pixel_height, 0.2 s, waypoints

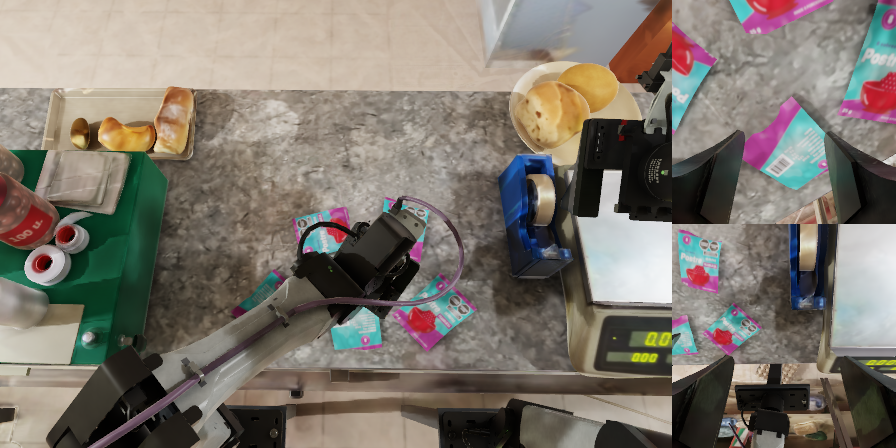R 321 474 216, 0 87 49, 100 2 -4, 87. L 52 720 178, 33 86 39, 78 -2 -62, 66. Camera 800, 0 93 36, 100 1 0

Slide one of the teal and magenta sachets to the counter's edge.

L375283068501501501499
